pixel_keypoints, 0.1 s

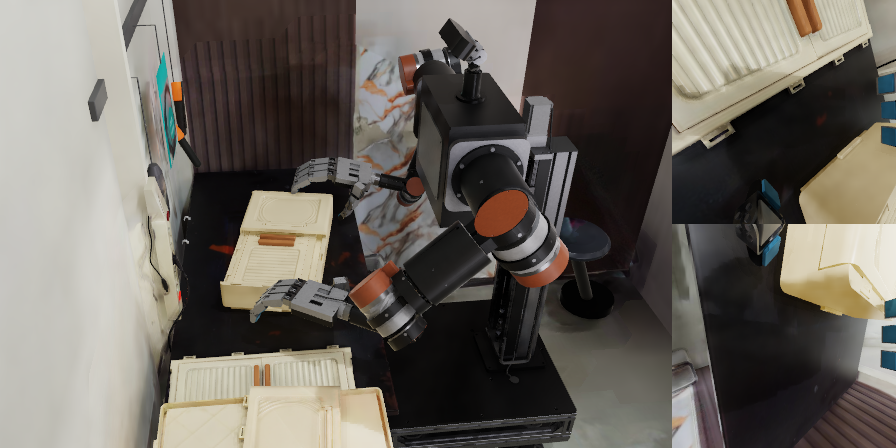R -22 -64 2327, -31 69 65, 77 59 -26, 142, tips -102 -33 150, -165 -202 126, -134 -218 125, -105 -236 123. L -72 252 1863, -11 76 63, -99 -2 -15, 144, tips -104 36 147, -157 204 127, -127 222 126, -95 234 127. Camera 1322, 0 -83 -56

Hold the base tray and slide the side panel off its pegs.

R505433496476454496511493497t500500500i500500500m500499500r499499499 L477594500441641500506642500t499500500i500500500m500500500r500500500
